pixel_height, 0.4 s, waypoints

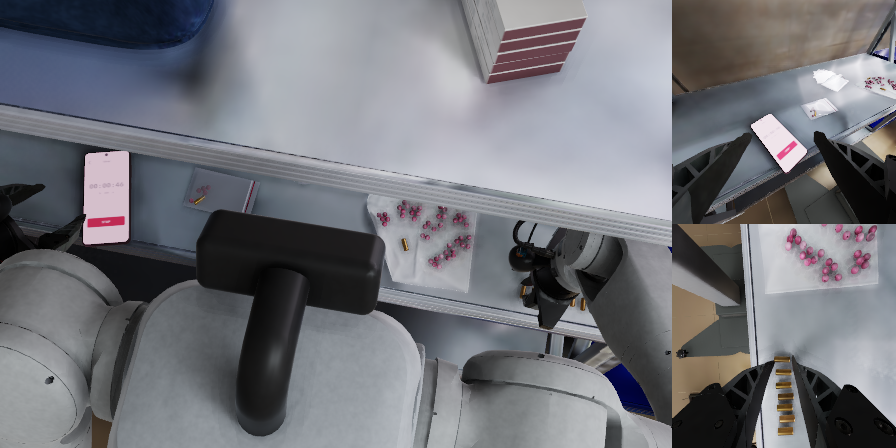R 288 1221 330, -18 98 4, 26 1 97, 28. L -390 1093 422, 46 59 66, 82 0 -57, 82. Camera 1232, 0 94 34, 100 0 0

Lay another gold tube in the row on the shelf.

R527290016500500500498
